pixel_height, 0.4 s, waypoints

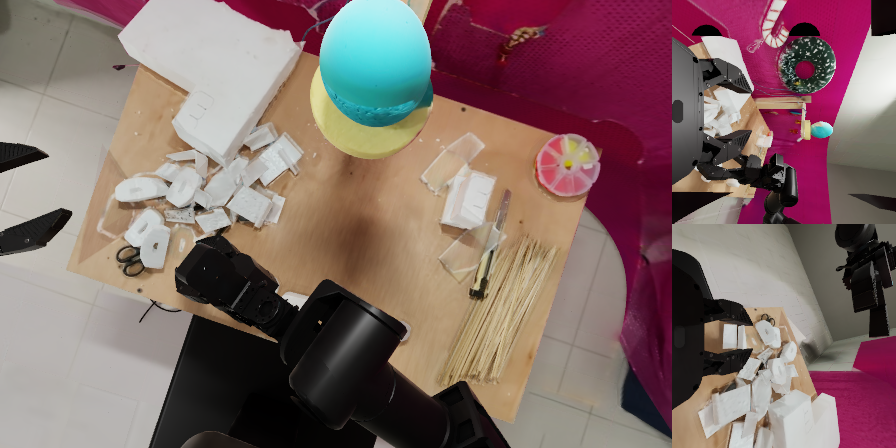R -232 677 -35, -70 67 24, 53 26 81, 47. L -344 499 68, 90 18 39, 40 0 -92, 74. Camera 749, 0 100 4, 100 0 0

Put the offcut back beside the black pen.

R195259064499500498489 L053183249500500500501
